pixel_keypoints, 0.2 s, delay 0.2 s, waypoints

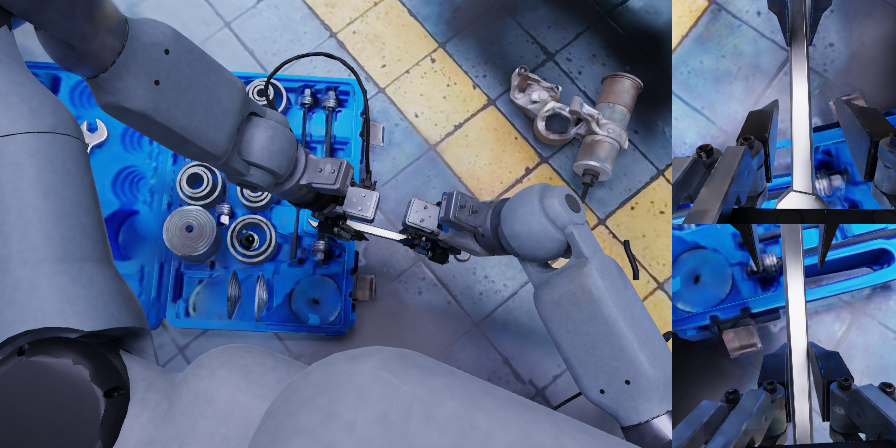R 108 21 1060, -49 7 87, 25 -94 22, 14. L 50 5 1045, 50 32 80, -26 94 -22, 36. Camera 1203, 0 -22 -98

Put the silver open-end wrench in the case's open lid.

R613514500565528502567511499 L497468514531527515537485512
